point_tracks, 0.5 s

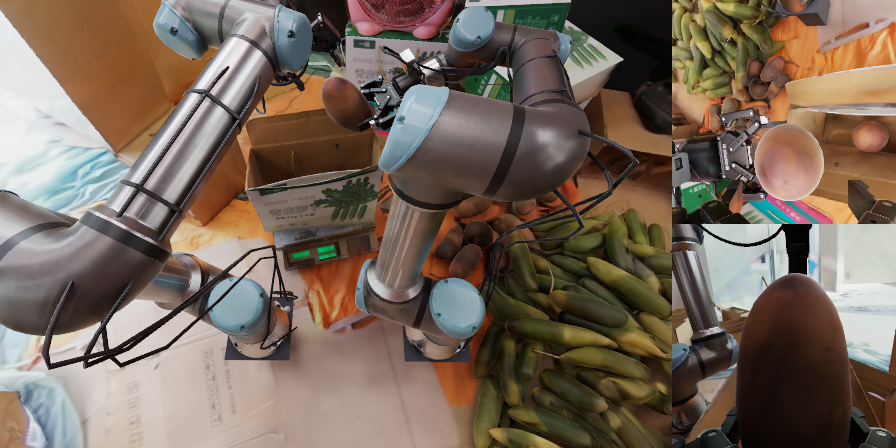R 42 -258 849, -90 41 15, -29 -81 52, 82. L -30 -308 739, 51 33 79, -84 38 38, 87. Camera 1128, -2 -47 -88
0: (400.1, 92.3, 0.832)
1: (360.5, 130.1, 0.823)
2: (347.1, 102.4, 0.875)
10: (285.6, 32.0, 0.644)
11: (300.5, 89.5, 0.760)
12: (343.4, 61.7, 0.719)

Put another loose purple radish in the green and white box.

0: (399.2, 91.4, 0.829)
1: (356.6, 123.5, 0.831)
2: (348.5, 106.5, 0.863)
10: (287.4, 33.4, 0.647)
11: (302.1, 90.4, 0.763)
12: (344.8, 62.8, 0.722)
